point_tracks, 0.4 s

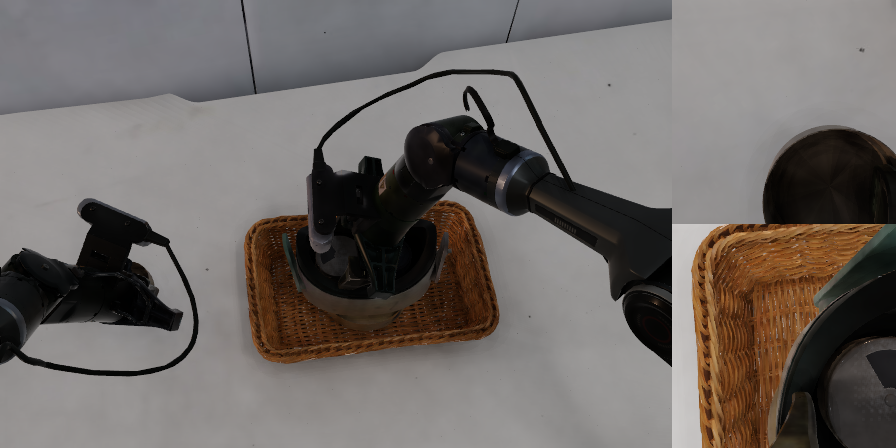R 12 33 881, -40 45 80, -6 -88 47, 66. L -225 82 900, 25 10 96, 91 32 -27, 4. Camera 926, 0 -47 -89
0: (394.3, 203.3, 0.786)
1: (349.1, 286.9, 0.861)
2: (344.4, 220.2, 0.902)
10: (87.2, 292.2, 0.784)
11: (153.5, 296.7, 0.897)
12: (136.4, 289.6, 0.903)

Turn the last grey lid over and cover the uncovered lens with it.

0: (401.7, 184.3, 0.744)
1: (347.5, 274.1, 0.816)
2: (345.2, 204.1, 0.859)
10: (96.0, 270.4, 0.744)
11: (173.0, 263.3, 0.853)
12: (157.8, 261.8, 0.860)
